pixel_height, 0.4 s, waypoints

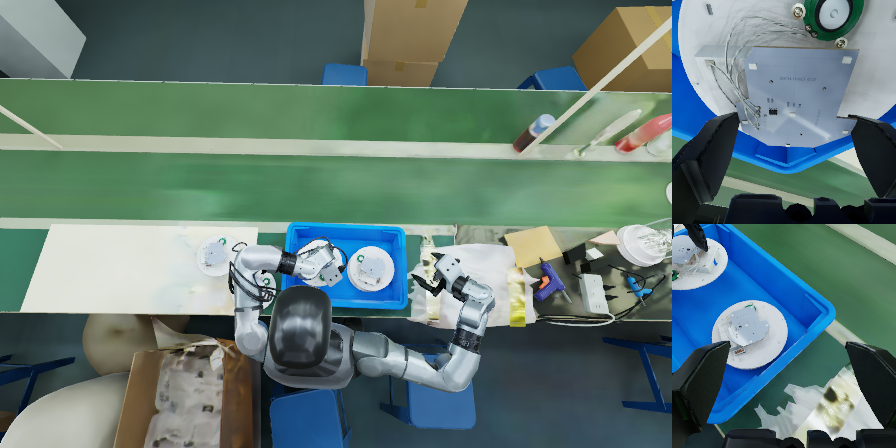R 269 813 161, -57 59 58, 72 2 69, 82. L -48 915 204, -15 97 19, -81 -1 -59, 76. Camera 1041, 2 94 33, 100 -2 0

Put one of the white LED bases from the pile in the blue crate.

R425265228500500500500 L317261066502500500486
